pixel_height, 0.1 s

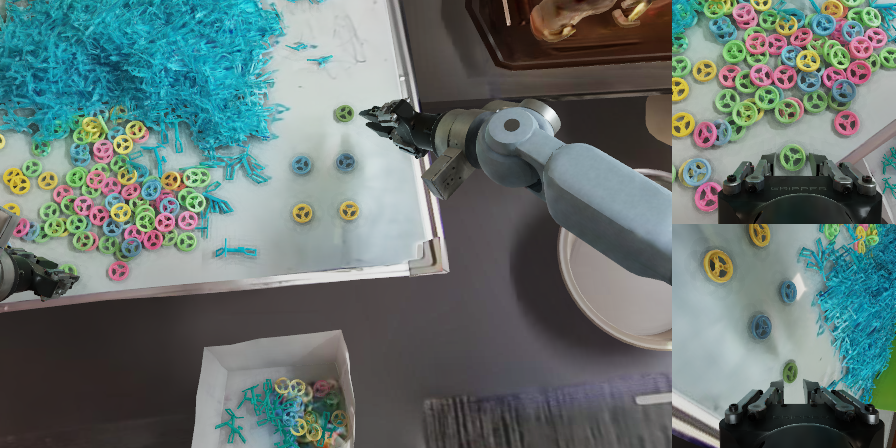R 47 1114 566, -59 66 47, -51 -76 41, 21. L -395 1146 335, 17 94 30, 87 0 -49, 37. Camera 1158, 0 94 34, 100 0 0

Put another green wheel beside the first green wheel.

R367120044500500500501 L065272012501499499481
